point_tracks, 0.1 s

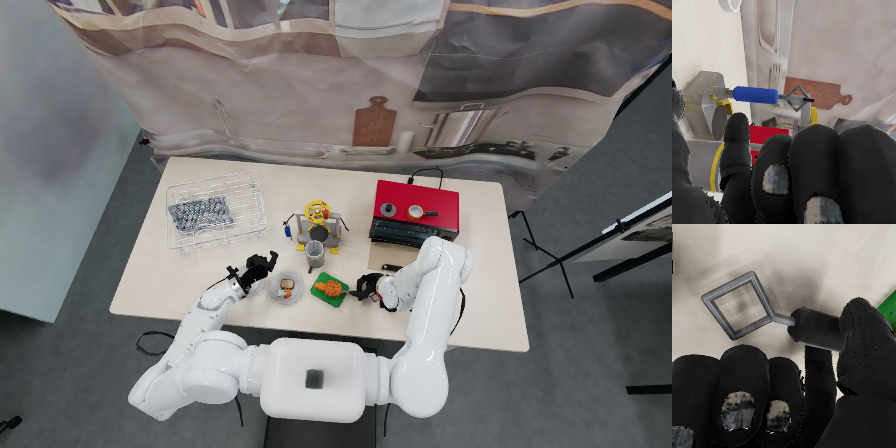R 88 272 1303, -75 58 32, -11 36 -92, 16, tips 0 -140 190, 5 -167 184, -4 -127 90, 6 -125 86, 10 -127 69. L -265 118 1260, -5 -49 87, 82 -52 -25, 36, tips -31 135 191, -25 177 184, -11 134 94, -1 132 79, 10 126 67. Camera 1305, 1 -46 -89
0: (383.1, 277.7, 1.265)
1: (358.8, 291.7, 1.319)
2: (358.4, 296.9, 1.286)
3: (0.000, -0.140, 0.190)
4: (0.005, -0.167, 0.184)
5: (-0.004, -0.127, 0.090)
6: (0.006, -0.125, 0.086)
7: (0.010, -0.127, 0.069)
10: (260.5, 275.4, 1.156)
11: (271.1, 251.7, 1.253)
12: (259.5, 259.2, 1.267)
13: (-0.031, 0.135, 0.191)
14: (-0.025, 0.177, 0.184)
15: (-0.011, 0.134, 0.094)
16: (-0.001, 0.132, 0.079)
17: (0.010, 0.126, 0.067)

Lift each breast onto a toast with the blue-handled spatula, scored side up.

0: (383.1, 277.8, 1.264)
1: (358.7, 292.8, 1.312)
2: (358.5, 295.8, 1.293)
4: (0.005, -0.168, 0.184)
7: (0.010, -0.126, 0.069)
10: (262.0, 271.8, 1.162)
11: (275.7, 248.5, 1.257)
12: (261.4, 254.2, 1.272)
13: (-0.034, 0.133, 0.191)
14: (-0.026, 0.179, 0.185)
